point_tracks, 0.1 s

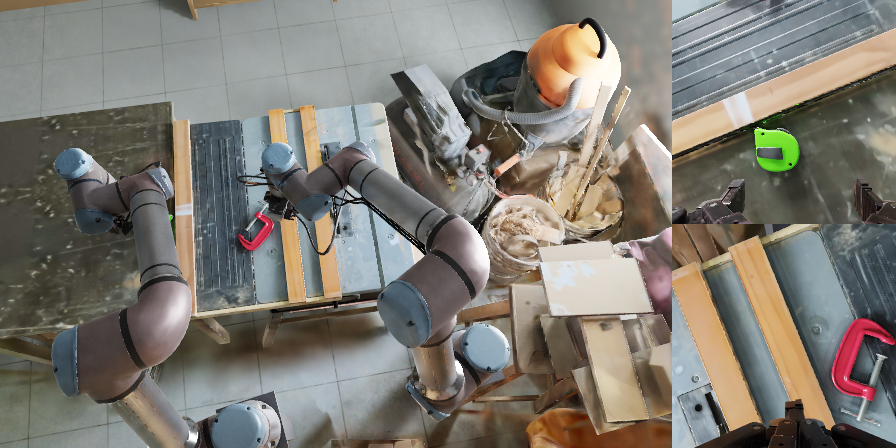R -130 -34 1478, 1 38 93, -97 -23 10, 0. L -569 -27 1474, 8 35 93, -24 91 -33, 88. Camera 1512, 0 -37 -93
0: (285.5, 193.4, 1.366)
1: (293.1, 212.6, 1.477)
2: (286.1, 210.9, 1.479)
10: (112.5, 197.0, 1.362)
11: (125.8, 231.9, 1.457)
12: (139.9, 197.0, 1.492)

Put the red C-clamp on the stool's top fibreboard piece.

0: (272.8, 196.0, 1.371)
1: (287.6, 217.9, 1.478)
2: (268.1, 210.3, 1.487)
